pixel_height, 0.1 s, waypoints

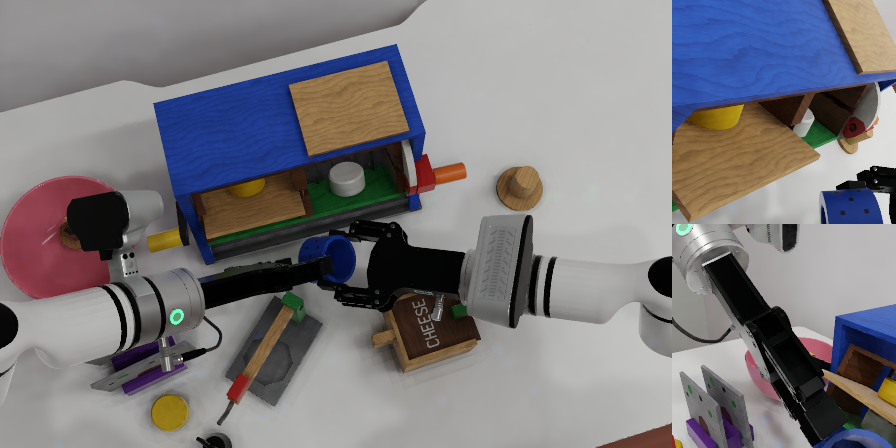R 1 825 212, -92 34 20, 22 0 98, 50. L -36 805 200, 70 62 35, 69 -70 -15, 56. Camera 947, 0 96 29, 100 0 0

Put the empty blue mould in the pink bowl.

R337261122500501501487 L312265131500501500501
